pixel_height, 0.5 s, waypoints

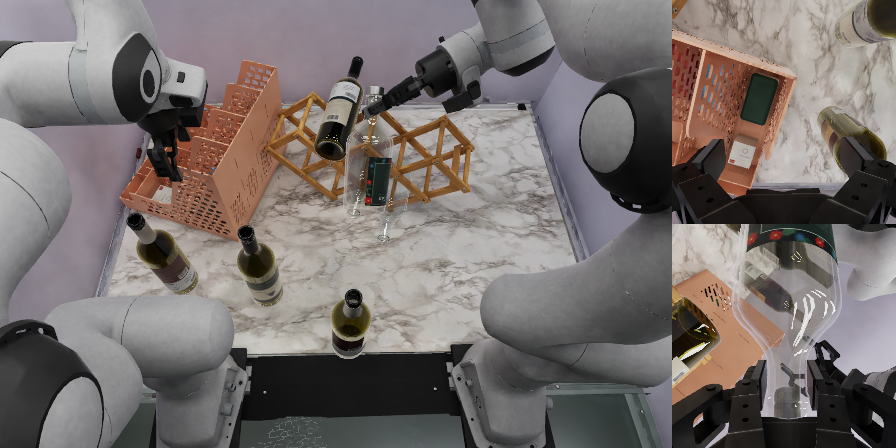R 74 585 581, -87 31 -38, 2 -76 -65, 30. L -280 620 493, 0 100 1, 2 1 -100, 85. Camera 935, 1 87 50, 100 -1 0

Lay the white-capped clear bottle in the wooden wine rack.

R416079310440512508471
